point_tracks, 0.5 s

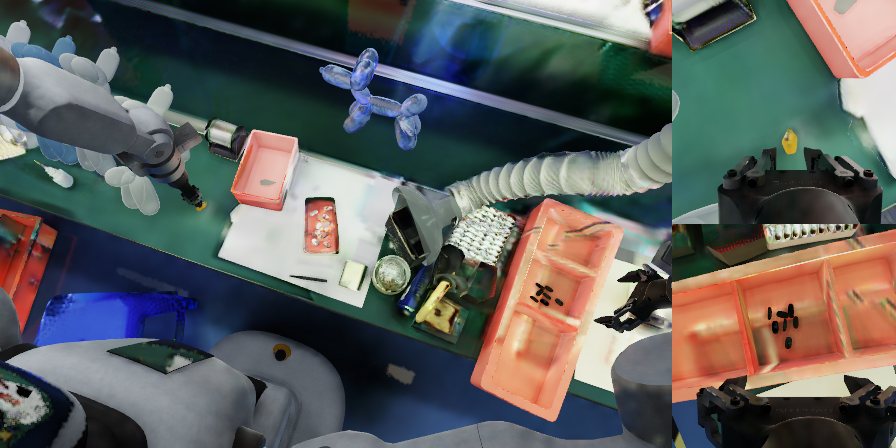R 543 154 811, -8 27 96, 63 -73 25, 100. L -348 -59 1004, 0 33 94, 67 70 -25, 30. Camera 966, 0 -33 -94
0: (656.0, 294.9, 0.696)
1: (591.8, 324.4, 0.796)
2: (619.5, 277.8, 0.826)
10: (178.5, 179.4, 0.891)
11: (202.3, 207.4, 0.998)
12: (190.6, 193.6, 1.010)

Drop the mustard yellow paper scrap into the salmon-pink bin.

0: (655.9, 294.7, 0.696)
1: (591.6, 324.6, 0.796)
2: (619.6, 277.4, 0.827)
10: (181.1, 181.7, 0.902)
11: (204.4, 209.2, 1.009)
12: (192.8, 195.5, 1.021)
